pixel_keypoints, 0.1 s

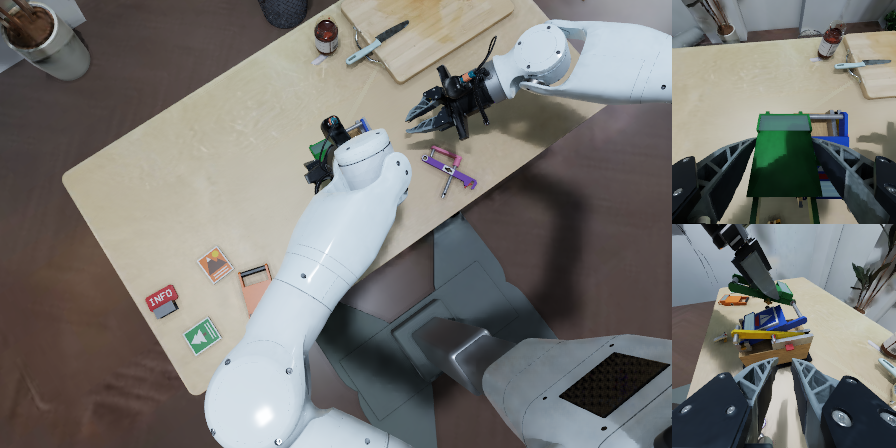R 157 -203 814, -78 30 55, -25 -95 17, 14. L -6 -134 788, -22 -26 94, 88 -47 8, 66. Camera 903, 0 -17 -99

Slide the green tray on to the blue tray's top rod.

R634309500579360501575341499 L512409500508389498486406502
